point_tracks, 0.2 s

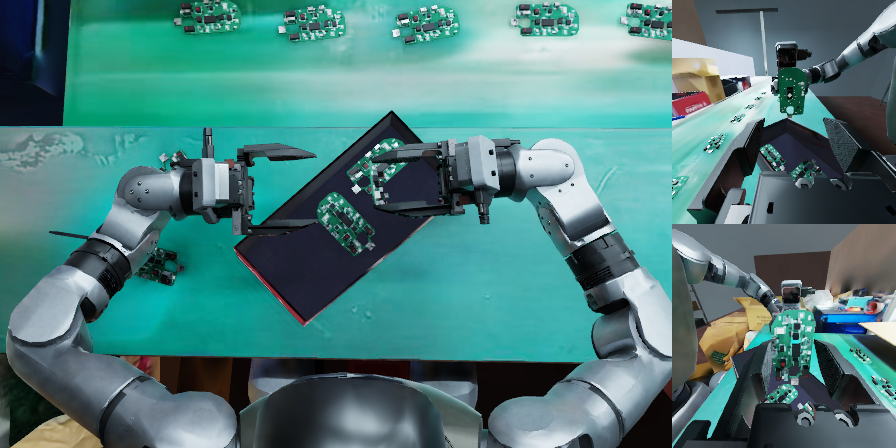R 48 -41 677, -100 7 -2, -7 -99 11, 43. L -32 -37 695, 100 -3 -9, 3 100 -7, 65. Camera 849, -4 -8 -100
0: (497.8, 176.7, 0.680)
1: (385.3, 215.0, 0.674)
2: (380.3, 155.0, 0.680)
10: (195.8, 193.9, 0.705)
11: (307.2, 229.3, 0.692)
12: (305.2, 150.1, 0.698)

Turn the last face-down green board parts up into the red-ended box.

0: (511.1, 162.2, 0.663)
1: (398.0, 207.3, 0.675)
2: (390.1, 158.5, 0.684)
10: (157.9, 194.7, 0.690)
11: (271.2, 237.5, 0.698)
12: (273.1, 158.4, 0.705)
